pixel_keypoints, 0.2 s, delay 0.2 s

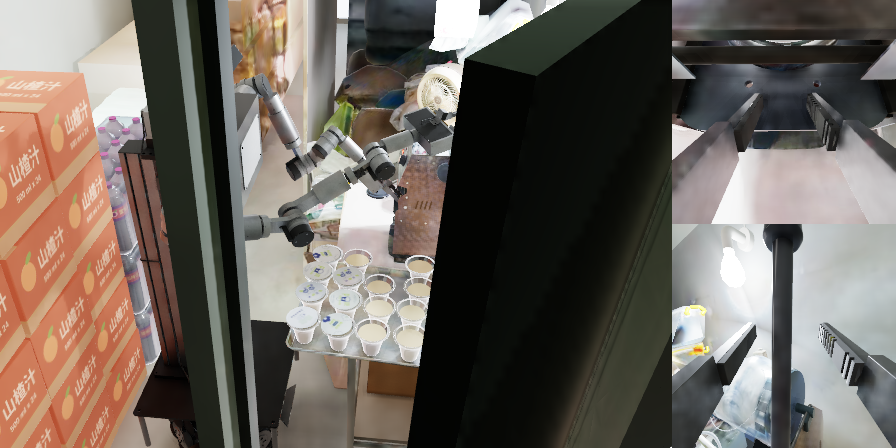R 379 -304 1760, 91 -35 20, 39 60 -70, 52. L 207 -89 2077, 68 64 35, -10 56 -82, 37. Camera 1277, 0 -83 -56

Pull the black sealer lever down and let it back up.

R597358500627328502642348498 L538424500562466502562454498
